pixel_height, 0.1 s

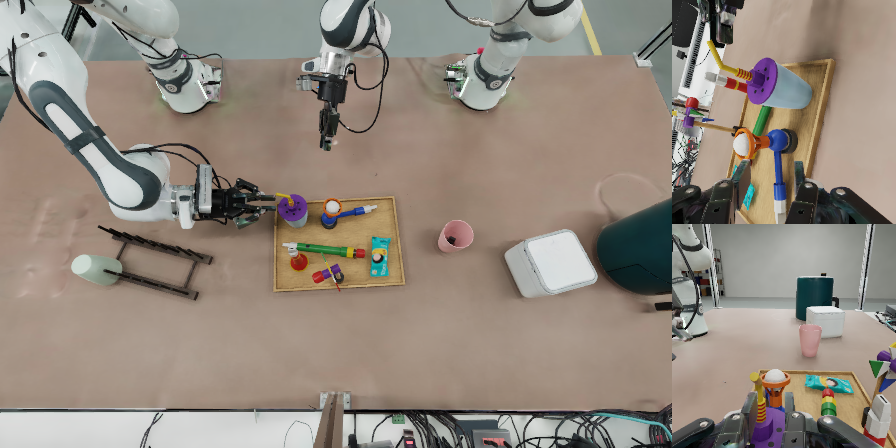R -183 747 328, 96 25 10, 11 -3 -99, 23. L -43 756 510, -14 64 -76, -26 71 65, 37. Camera 933, -2 94 34, 100 2 0

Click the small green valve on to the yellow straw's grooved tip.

R264196204501496503499 L327145175503498499499
